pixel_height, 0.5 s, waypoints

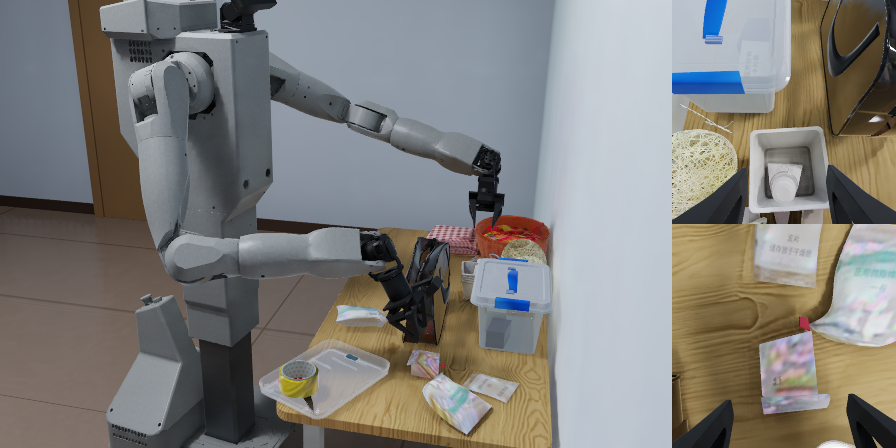R 194 796 1459, 47 86 -19, -39 0 -92, 69. L 426 694 1895, -19 67 -72, -97 -1 26, 48. Base. Head 0 57. Camera 907, 0 34 94, 100 0 0

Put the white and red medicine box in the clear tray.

R423341072511498522501 L484225213500500500501 B500500499
